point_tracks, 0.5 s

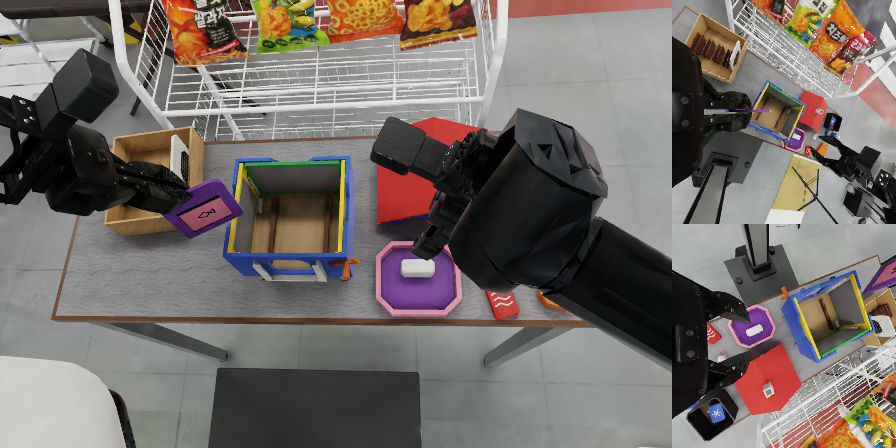R 133 4 705, -14 22 96, 43 -87 26, 57. L -199 -39 624, 53 14 84, 42 82 -40, 5. Camera 839, -12 -37 -92
0: (457.0, 205.5, 0.589)
1: (416.0, 249.6, 0.695)
2: (435.5, 204.4, 0.715)
10: (96.4, 173.9, 0.524)
11: (186.5, 202.1, 0.619)
12: (181.0, 187.0, 0.629)

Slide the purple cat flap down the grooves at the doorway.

0: (516.1, 274.0, 0.624)
1: (462.6, 284.0, 0.741)
2: (504.0, 258.4, 0.747)
10: (172.0, 196.2, 0.501)
11: (251.8, 238.4, 0.589)
12: (253.1, 223.3, 0.596)
